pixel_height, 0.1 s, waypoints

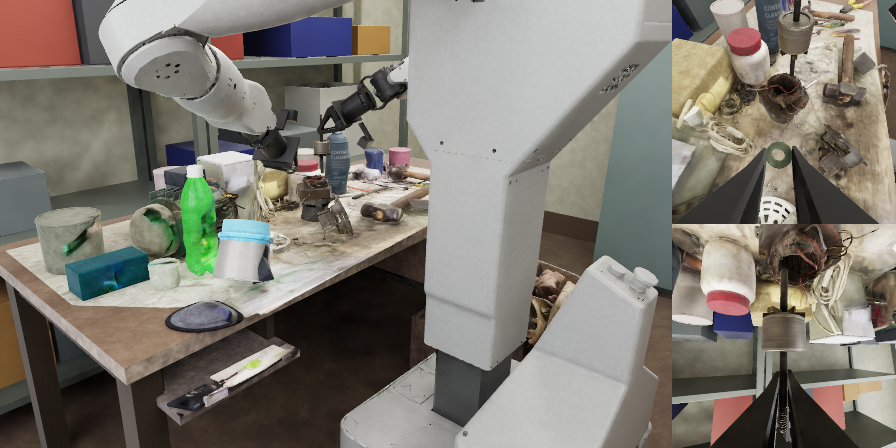R -37 224 1421, -75 57 35, -43 -1 -90, 8. L -111 294 1293, 29 65 71, 92 0 -39, 25. Camera 463, 0 32 95, 100 0 0

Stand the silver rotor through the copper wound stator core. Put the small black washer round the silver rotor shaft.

R320128242500500502492 L290166169504502499497
